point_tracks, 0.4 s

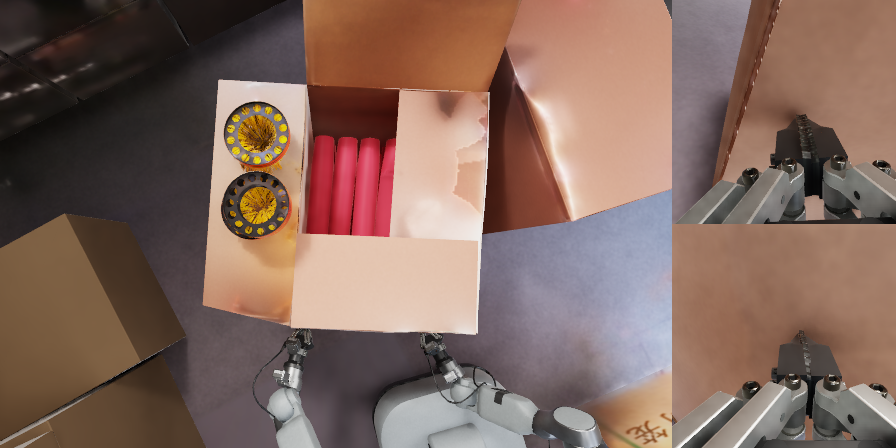R 302 341 1383, -44 -81 37, 78 -56 -28, 0. L -97 318 1308, 22 -81 54, 93 0 -38, 0. Camera 1794, 0 -8 -100
0: (434.6, 345.8, 1.338)
1: (414.8, 316.9, 1.386)
2: (419.3, 314.3, 1.380)
10: (299.1, 348.3, 1.243)
11: (311.1, 314.7, 1.304)
12: (306.0, 314.2, 1.312)

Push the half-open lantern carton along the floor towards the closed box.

0: (433.2, 342.0, 1.330)
1: (413.6, 312.9, 1.375)
2: (418.2, 310.3, 1.369)
10: (296.5, 343.7, 1.223)
11: (308.2, 309.1, 1.278)
12: (303.0, 308.5, 1.286)
